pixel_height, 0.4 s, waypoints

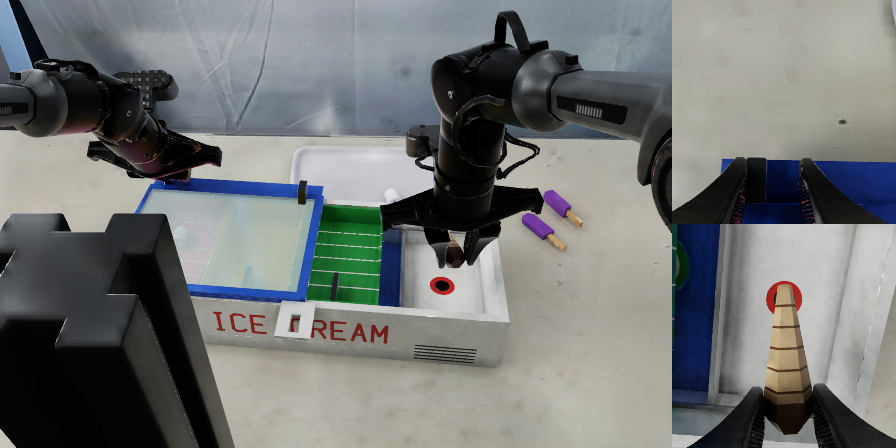R 132 465 476, 6 99 10, 99 -7 8, 25. L -220 483 652, 6 82 57, 100 -1 -9, 28. Camera 592, 0 66 75, 100 0 0

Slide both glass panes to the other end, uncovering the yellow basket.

R455253127500500500475 L221174109500501500501
